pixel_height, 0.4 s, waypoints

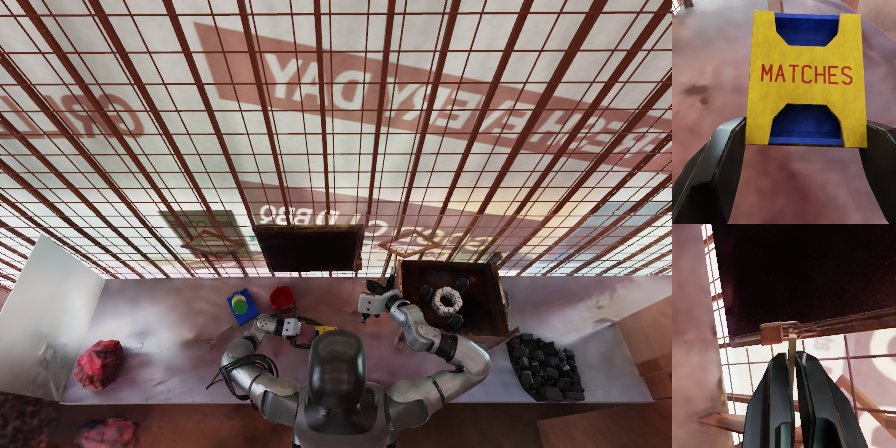R 80 944 405, -51 47 72, 17 -77 62, 3. L -77 1132 309, 96 25 -15, -18 12 -98, 60. Camera 1191, -1 84 54, 100 2 0

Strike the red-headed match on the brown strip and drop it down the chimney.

R387267291512540548497 L285335051496438495493
